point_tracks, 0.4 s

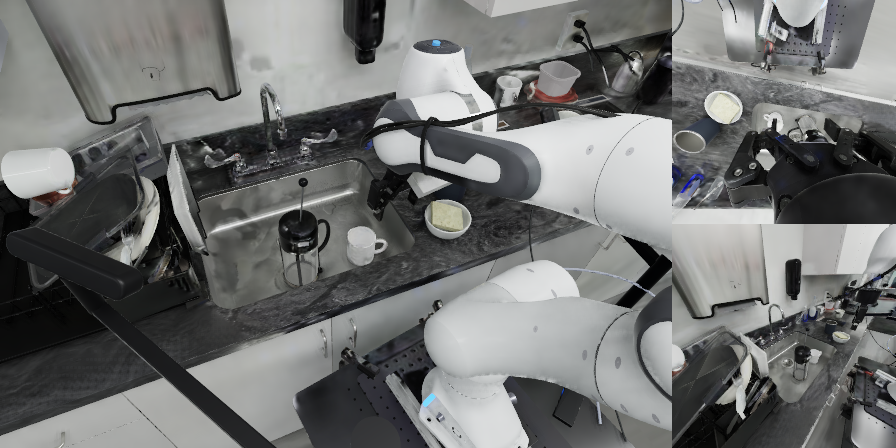R 120 -30 870, -6 64 76, -85 37 -38, 82. Camera 863, 0 -66 -75
0: (406.0, 164.8, 0.778)
1: (415.0, 200.3, 0.889)
2: (374.8, 218.4, 0.851)

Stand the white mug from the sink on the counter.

0: (388.5, 171.6, 0.851)
1: (393.7, 206.2, 0.955)
2: (368.7, 219.2, 0.927)
